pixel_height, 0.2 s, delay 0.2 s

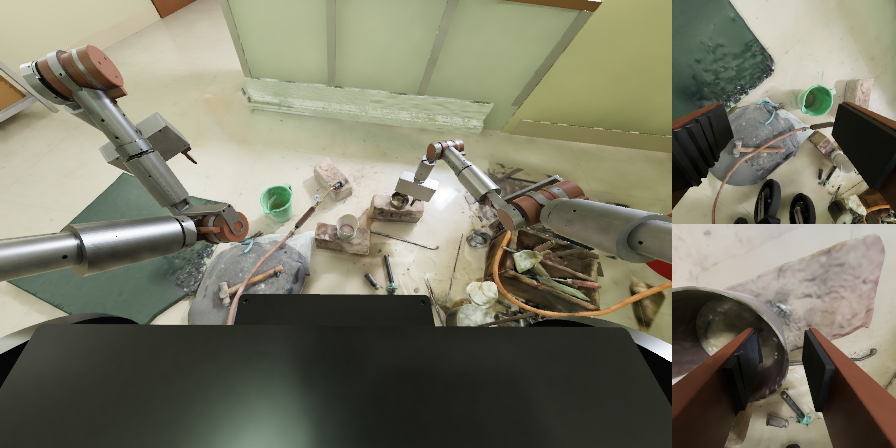R 321 791 547, 0 100 0, 91 0 -41, 30. L -440 465 437, 1 95 30, 78 -19 60, 72. Base. Camera 930, 0 88 48, 100 -1 0

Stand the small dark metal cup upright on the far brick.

R409199154500500500499 L179167465500500500500 B500500500
